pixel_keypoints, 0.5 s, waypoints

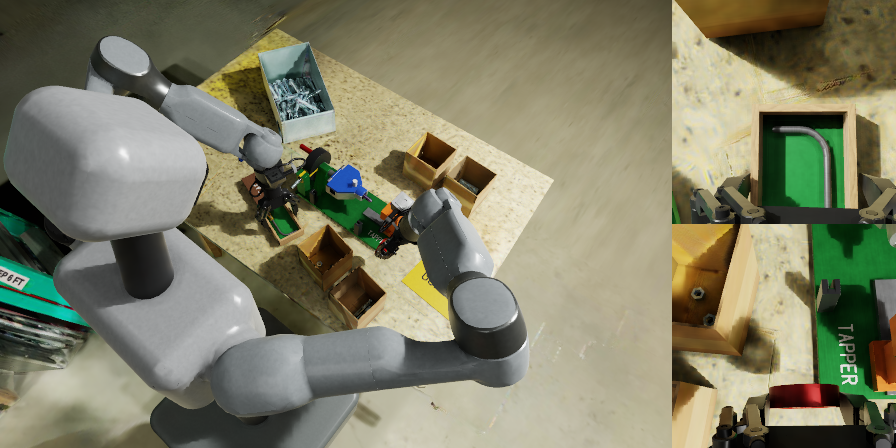R 127 64 1194, -26 30 92, 64 -66 40, 55. L -159 -1 1321, 11 66 74, -85 45 -28, 88. Camera 1143, 0 -52 -85

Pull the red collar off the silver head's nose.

R566541540545564543553551529 L438455499429513498464486500
